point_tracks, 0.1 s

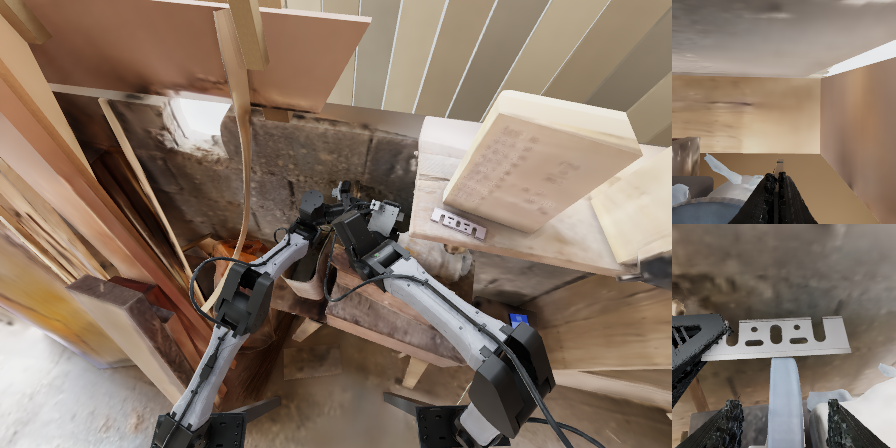R 125 4 703, 38 -39 84, 91 33 -25, 38. L 109 -49 777, 98 -17 6, -4 -51 -86, 4. Camera 785, 1 -50 -87
0: (371.2, 246.3, 0.602)
1: (372.7, 221.8, 0.710)
2: (393.7, 229.2, 0.695)
10: (332.9, 214.1, 0.770)
11: (373.4, 204.9, 0.766)
12: (372.8, 209.6, 0.787)

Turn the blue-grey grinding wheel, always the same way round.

0: (375.3, 243.5, 0.616)
1: (379.7, 221.0, 0.721)
2: (391.7, 225.0, 0.713)
10: (331.9, 213.9, 0.772)
11: (372.2, 204.9, 0.770)
12: (371.7, 208.8, 0.788)
